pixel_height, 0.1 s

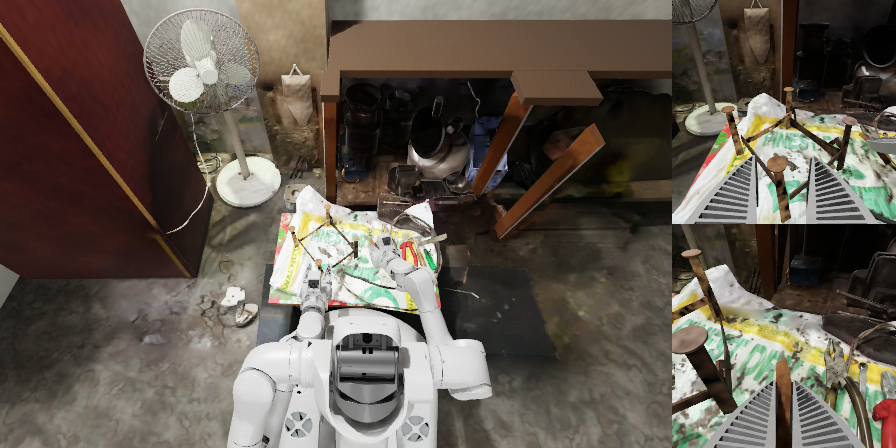R 133 1246 748, -19 66 72, 97 0 26, 14. L -81 1130 593, 3 46 89, 100 0 -3, 56. Camera 1323, -2 82 57, 100 2 0

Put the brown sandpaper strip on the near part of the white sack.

R373260071498510500495 L319267193500500500501
